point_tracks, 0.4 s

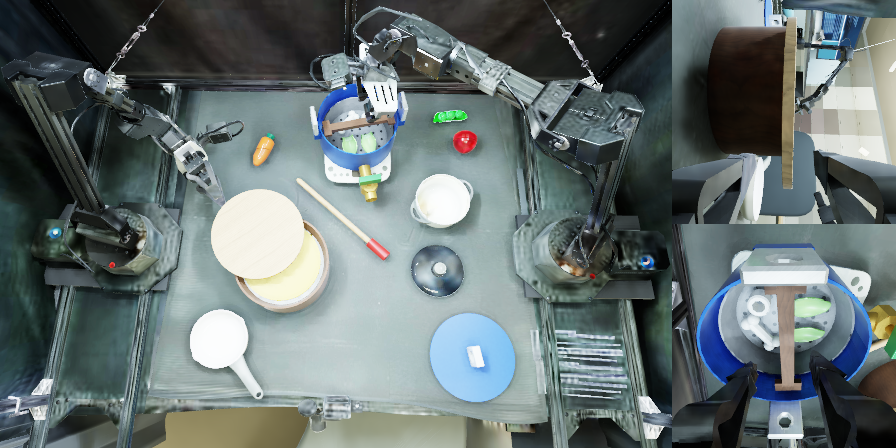R 64 -243 887, -25 33 91, 17 94 -29, 44. L -246 -53 887, 68 72 -16, 4 -26 -97, 39. Camera 924, 0 -29 -96
0: (386.9, 71.3, 0.778)
1: (363.7, 96.0, 0.896)
2: (369.5, 122.0, 0.878)
10: (184.2, 159.6, 0.907)
11: (216.4, 194.4, 0.859)
12: (222.7, 203.2, 0.916)

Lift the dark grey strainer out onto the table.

0: (380.3, 85.5, 0.818)
1: (359.1, 107.6, 0.936)
2: (364.6, 132.8, 0.917)
10: (184.1, 159.6, 0.906)
11: (216.4, 194.3, 0.858)
12: (222.8, 203.3, 0.917)
